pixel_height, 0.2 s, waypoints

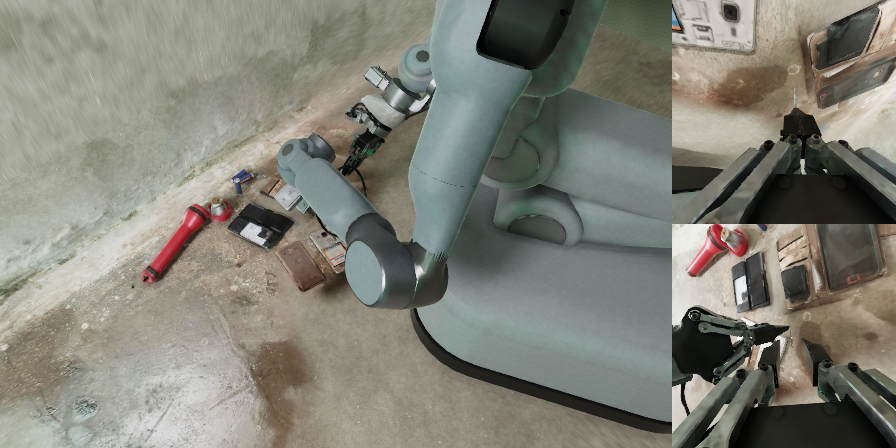R 27 892 899, -51 84 -20, 49 48 73, 25. L -9 941 882, 17 83 53, -71 -27 65, 0. Camera 1019, 0 77 64, 100 0 0

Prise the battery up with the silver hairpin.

R345176117500500500499 L332192079500500500500
